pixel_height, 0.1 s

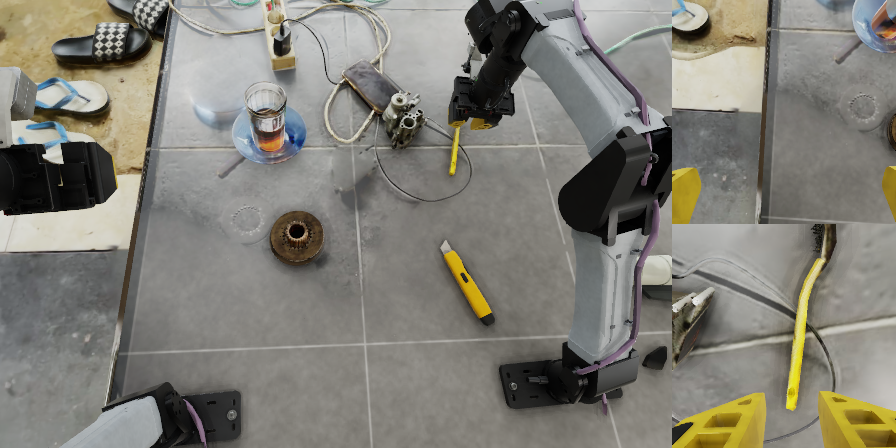R 277 596 446, -1 100 5, 100 1 -9, 27. L -294 379 197, -4 88 48, 99 -1 11, 94. Camera 685, 4 93 36, 100 -4 0

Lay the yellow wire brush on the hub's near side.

R464126072499507501499 L052178306500500500501
